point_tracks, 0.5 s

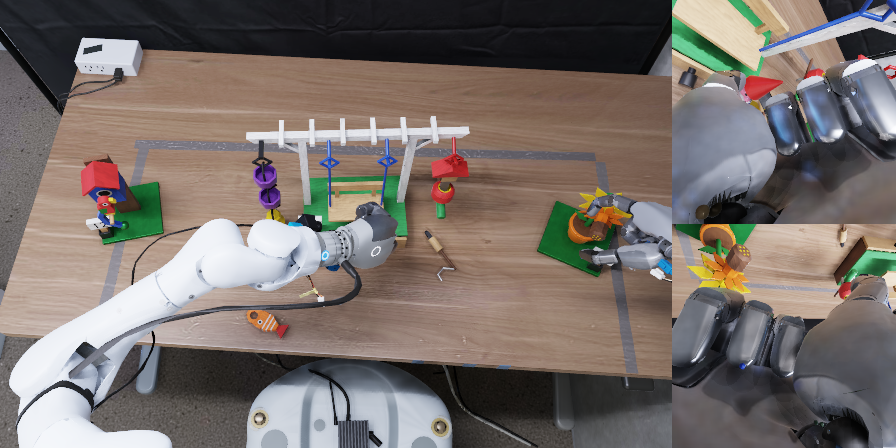R 410 19 940, -51 24 83, -35 82 -45, 66, tips -54 -127 238, -52 -204 238, -20 -146 137, 1 -146 132, 19 -154 122. L 59 12 1071, -2 -37 93, 100 -4 1, 18, tips -32 156 230, -32 184 232, -8 146 136, 12 148 130, 31 153 121. Camera 1133, 0 -43 -90
0: (666.4, 217.6, 0.840)
1: (597.1, 214.1, 0.959)
2: (588.8, 258.9, 0.920)
3: (-0.054, -0.127, 0.238)
4: (-0.052, -0.204, 0.238)
5: (-0.020, -0.146, 0.137)
6: (0.001, -0.146, 0.132)
7: (0.019, -0.154, 0.122)
10: (373.6, 258.4, 0.960)
11: (378.8, 230.0, 1.071)
12: (357.7, 230.8, 1.071)
13: (-0.032, 0.156, 0.230)
14: (-0.032, 0.184, 0.232)
15: (-0.008, 0.146, 0.136)
16: (0.012, 0.148, 0.130)
17: (0.031, 0.153, 0.121)

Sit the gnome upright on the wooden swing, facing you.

0: (666.3, 217.5, 0.840)
1: (597.1, 213.7, 0.959)
2: (588.7, 259.3, 0.920)
3: (-0.054, -0.128, 0.238)
4: (-0.051, -0.203, 0.238)
10: (363.9, 240.9, 0.962)
11: (365.0, 214.8, 1.074)
12: (354.1, 215.2, 1.074)
13: (-0.032, 0.155, 0.230)
16: (0.012, 0.148, 0.131)
